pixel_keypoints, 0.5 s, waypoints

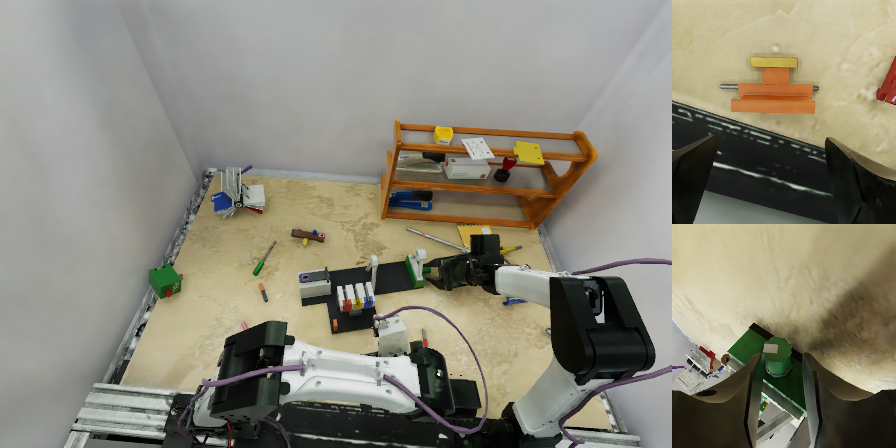R 262 132 908, -29 6 96, 13 99 -2, 31. L 103 329 668, -13 15 98, 97 -16 15, 88. Camera 819, 2 -62 -79

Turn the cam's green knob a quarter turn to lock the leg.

R617574506590553506592585506 L569773500575728501524748499
